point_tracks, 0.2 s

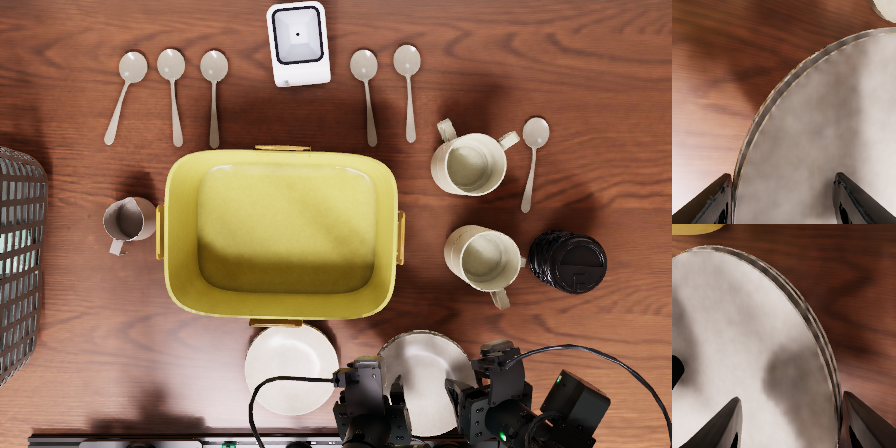R 187 234 898, -41 -27 87, 91 -15 39, 47. L 73 242 917, 28 -43 86, 94 -8 -34, 46. Camera 1018, 1 7 -100
0: (517.9, 428.1, 0.794)
1: (444.0, 388.3, 0.885)
2: (481.5, 377.0, 0.911)
10: (365.7, 443.4, 0.814)
11: (406.1, 384.9, 0.905)
12: (363.6, 384.3, 0.928)

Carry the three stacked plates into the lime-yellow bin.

0: (519.2, 432.9, 0.734)
1: (435.6, 389.4, 0.817)
2: (473.9, 375.1, 0.847)
10: (362.6, 458.5, 0.730)
11: (419.2, 397.4, 0.812)
12: (373.7, 392.5, 0.843)
